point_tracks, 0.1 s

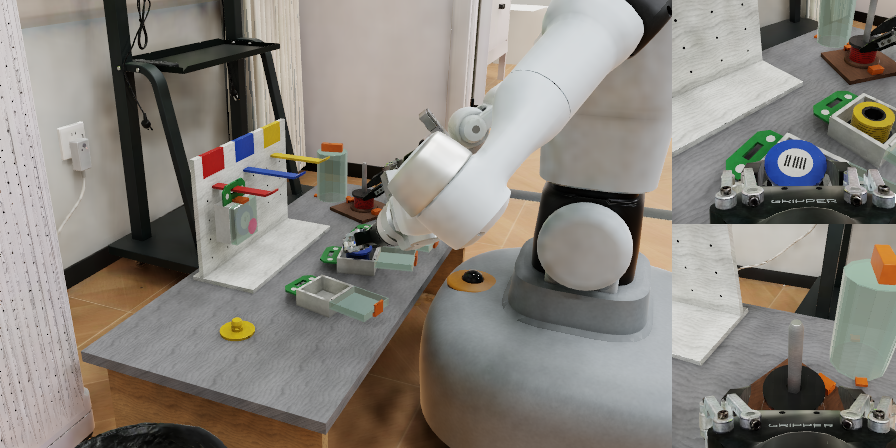R 72 -78 1647, -82 50 29, 9 -39 92, 83. L 46 47 1358, -32 23 92, 92 -14 35, 59. Camera 877, 0 -92 -38
0: (406.7, 166.5, 1.612)
1: (364.3, 199.6, 1.600)
2: (366.3, 185.2, 1.694)
10: (381.0, 234.2, 1.248)
11: (376.3, 244.1, 1.372)
12: (340.5, 250.1, 1.344)

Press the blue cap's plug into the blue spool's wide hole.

0: (406.7, 166.5, 1.612)
1: (364.7, 196.8, 1.617)
2: (366.0, 187.7, 1.677)
10: (381.5, 235.9, 1.247)
11: (379.7, 246.0, 1.373)
12: (338.9, 252.7, 1.342)
